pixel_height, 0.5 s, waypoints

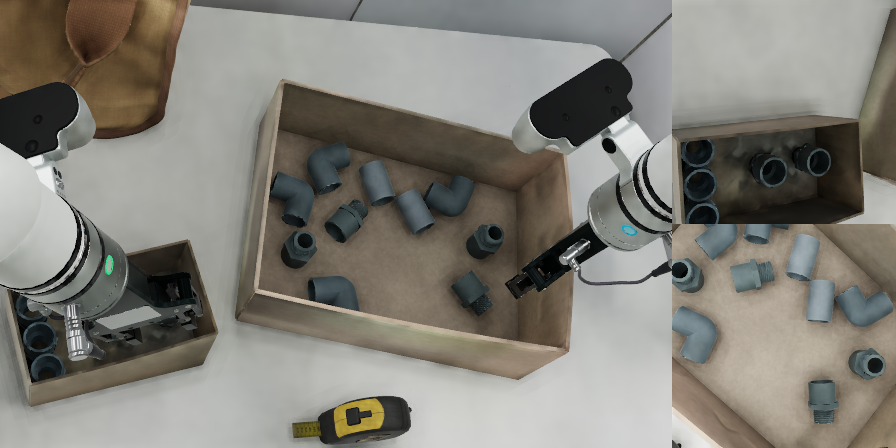R 409 715 295, 3 100 4, 79 -5 62, 40. L 74 711 217, 43 90 9, 87 -44 23, 39. Camera 855, 27 88 39, 96 -29 0

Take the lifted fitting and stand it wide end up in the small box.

R540272140500500500499 L182375159517505437501
